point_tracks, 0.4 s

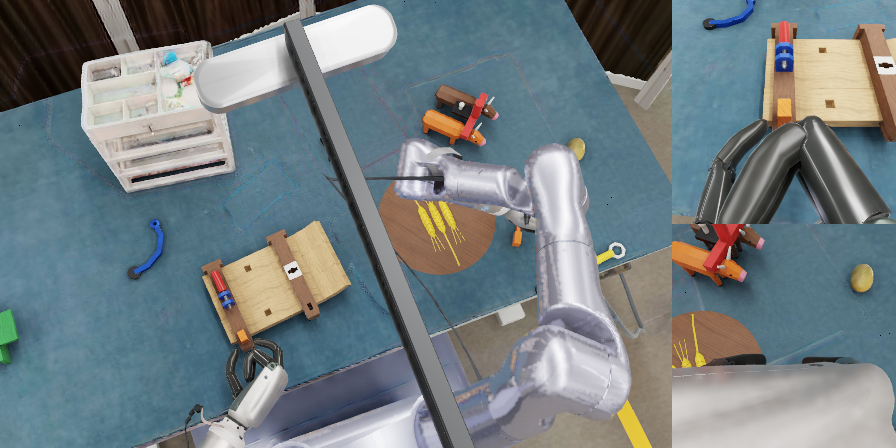R 330 -47 1261, 1 -27 96, 100 8 2, 33, tips -14 96 115, -32 119 142, -31 74 86, -43 74 67, -58 71 57. L -147 201 1186, -33 -46 83, 90 -42 13, 26, tips 20 96 116, 44 114 141, 34 77 77, 47 83 63, 62 81 51. Camera 1262, 0 -35 -94
0: (543.5, 215.3, 1.145)
1: (509.9, 196.0, 1.260)
2: (539.9, 198.5, 1.261)
3: (-0.014, 0.096, 0.115)
4: (-0.032, 0.119, 0.142)
5: (-0.031, 0.074, 0.086)
6: (-0.043, 0.074, 0.067)
7: (-0.058, 0.071, 0.057)
10: (265.0, 393.7, 1.087)
11: (259.3, 340.2, 1.189)
12: (233.8, 352.4, 1.183)
13: (0.020, 0.096, 0.116)
14: (0.044, 0.114, 0.141)
15: (0.034, 0.077, 0.077)
16: (0.047, 0.083, 0.063)
17: (0.062, 0.081, 0.051)

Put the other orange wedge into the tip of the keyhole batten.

0: (536.8, 239.2, 1.162)
1: (505.7, 221.6, 1.280)
2: (537.4, 225.7, 1.278)
3: (-0.014, 0.095, 0.116)
10: (265.0, 393.8, 1.087)
11: (260.7, 339.5, 1.189)
12: (232.4, 353.0, 1.182)
14: (0.044, 0.113, 0.141)
